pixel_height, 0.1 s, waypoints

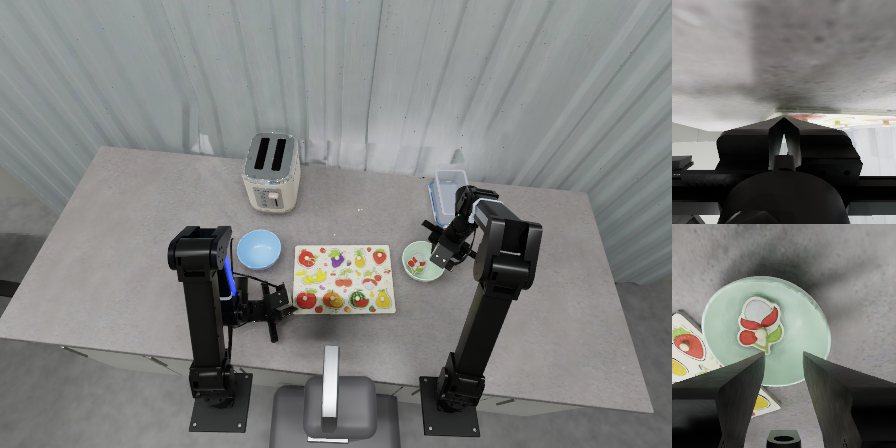R 313 940 474, -20 98 -6, 81 13 -57, 29. L -98 1020 332, 80 56 22, -26 -1 97, 0. Camera 1037, 2 86 52, 100 -2 0

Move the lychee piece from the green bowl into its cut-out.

R439253096500500500501 L291311006497498507500
